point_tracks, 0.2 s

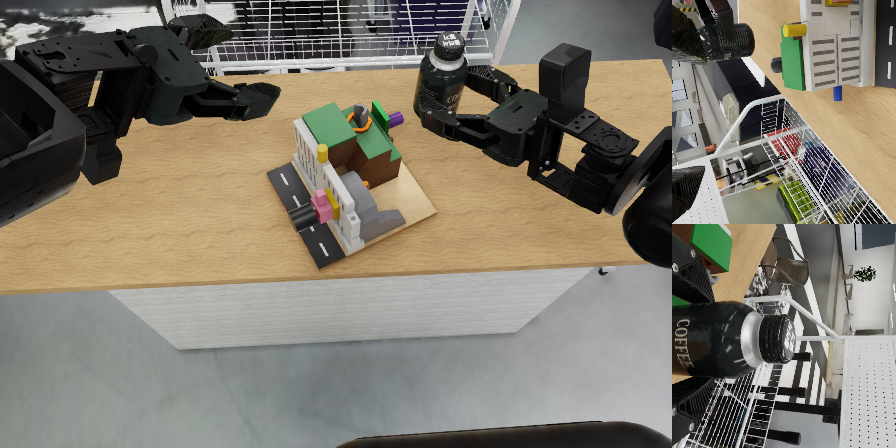R 140 -194 707, -61 -54 58, 78 -56 29, 63. L -93 -194 606, 58 -35 73, -63 -76 14, 85. Camera 827, 0 -45 -89
0: (505.9, 121.0, 0.637)
1: (414.9, 99.0, 0.695)
2: (458.0, 70.4, 0.719)
10: (176.3, 74.7, 0.518)
11: (231.6, 30.2, 0.614)
12: (285.3, 93.7, 0.599)

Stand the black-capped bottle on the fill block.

0: (469.2, 113.2, 0.620)
1: (385.4, 87.8, 0.678)
2: (405.9, 71.3, 0.691)
10: (176.2, 74.8, 0.519)
11: (231.3, 30.2, 0.614)
12: (285.3, 94.0, 0.599)
